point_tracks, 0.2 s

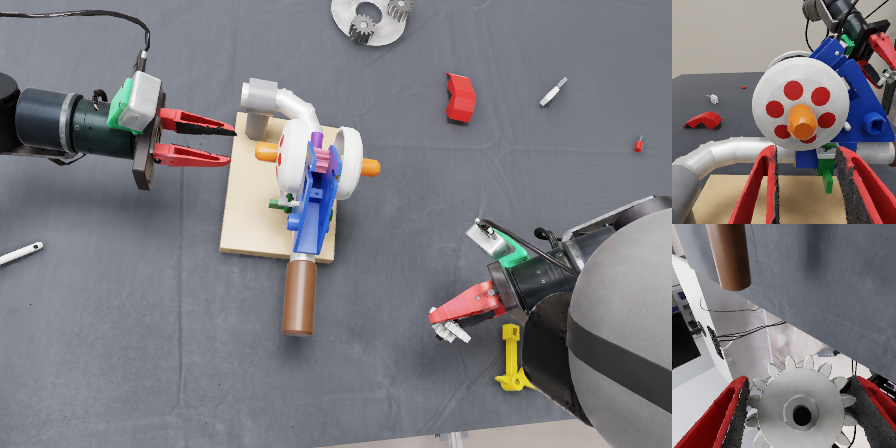R 129 111 571, -85 41 32, 46 31 83, 52. L -129 -87 562, 97 12 21, -4 94 -33, 30. Camera 700, 24 -32 -92
0: (556.4, 282.6, 0.533)
1: (441.6, 317.7, 0.541)
2: (458.9, 327.1, 0.601)
10: (105.0, 128.8, 0.537)
11: (217.4, 166.1, 0.554)
12: (222.9, 126.3, 0.571)

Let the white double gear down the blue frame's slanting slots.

0: (534.8, 260.3, 0.488)
1: (417.5, 306.5, 0.494)
2: (425.2, 317.1, 0.519)
10: (105.1, 128.8, 0.537)
11: (217.4, 166.4, 0.554)
12: (222.9, 126.1, 0.571)
